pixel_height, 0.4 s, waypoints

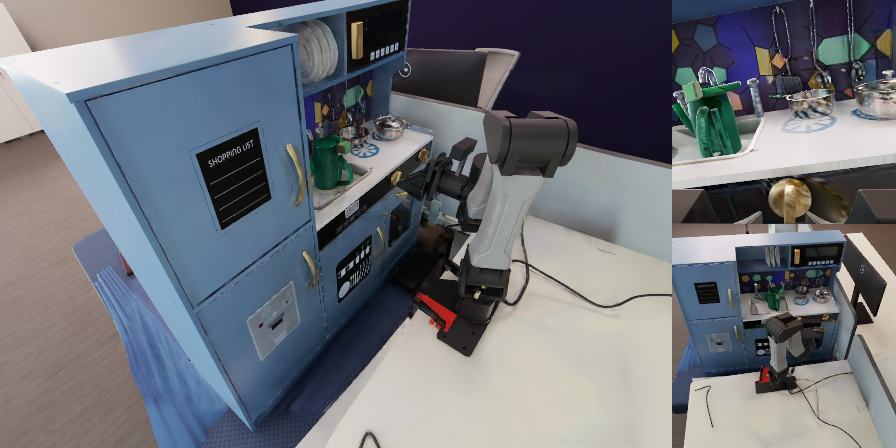R 146 469 690, -78 -8 62, 59 19 78, 36. Camera 599, -4 65 76, 100 6 0

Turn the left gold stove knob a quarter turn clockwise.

R403181130499502500495
